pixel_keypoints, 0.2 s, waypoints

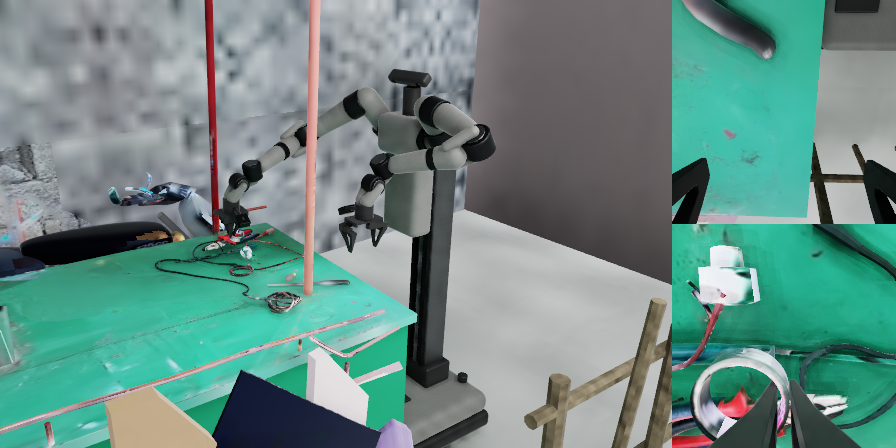R -361 37 2039, -7 90 42, -83 18 -53, 7. L 81 66 1788, -2 94 33, 83 -17 53, 89. Camera 817, 0 -94 -34

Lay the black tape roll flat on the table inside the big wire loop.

R400467503403515500399516503 L529477500
